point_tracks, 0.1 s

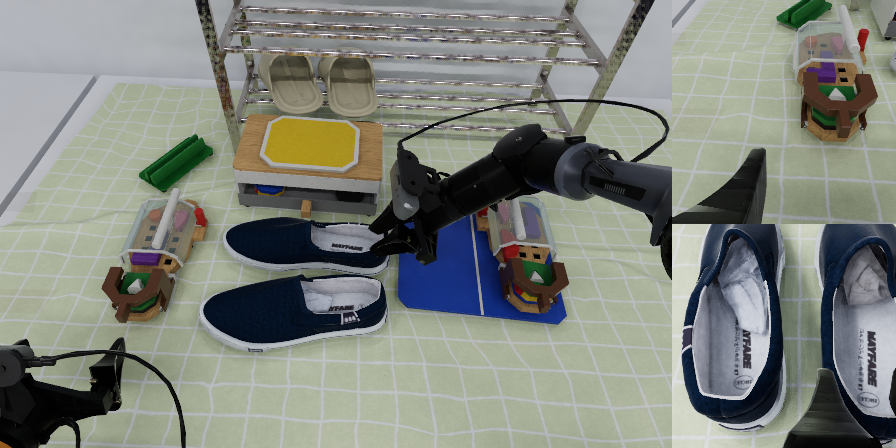R 61 19 625, -73 44 53, 1 -76 65, 32. L -300 144 488, -4 -40 91, 100 0 5, 100. Camera 579, 2 -64 -77
0: (450.5, 197.7, 0.561)
1: (379.4, 251.9, 0.608)
2: (377.4, 223.6, 0.642)
10: (-2.1, 444.3, 0.379)
11: (123.8, 351.2, 0.491)
12: (14.4, 352.4, 0.486)

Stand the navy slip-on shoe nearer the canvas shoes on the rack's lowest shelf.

0: (449.4, 196.5, 0.560)
1: (377.9, 251.1, 0.605)
2: (375.5, 222.7, 0.639)
